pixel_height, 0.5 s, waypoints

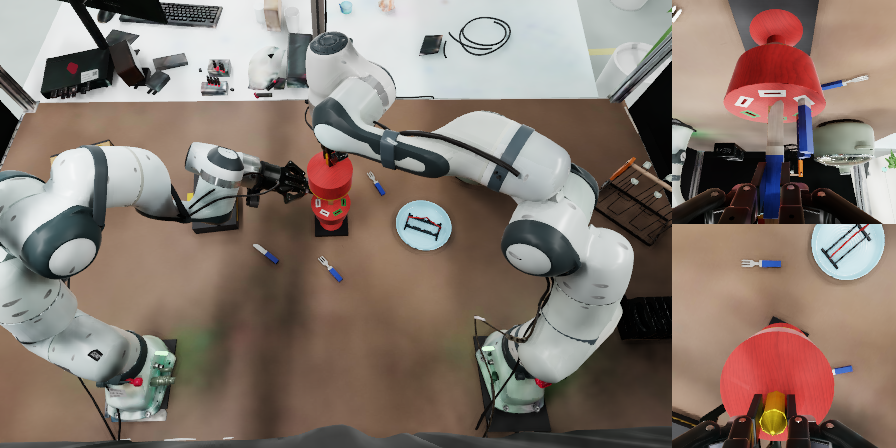R -16 835 593, 0 100 0, 50 0 -86, 23. L -70 988 593, 87 50 2, -3 0 100, 15. Camera 1208, 0 90 44, 100 0 0

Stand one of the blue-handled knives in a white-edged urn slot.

R330158373500500500477 L312190215497499499485
